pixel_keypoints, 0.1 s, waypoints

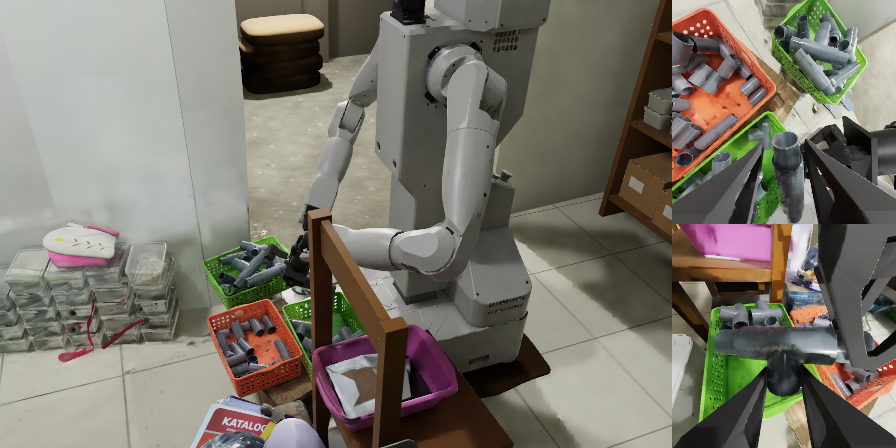R -79 182 1918, -1 89 -46, -98 -9 -15, 38. L -134 162 1867, -30 49 81, 27 -77 57, 48. Base. Camera 1411, 0 -83 -56

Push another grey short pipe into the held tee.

R476536500478587498472586501 L466553500460563501453595499 B500500501
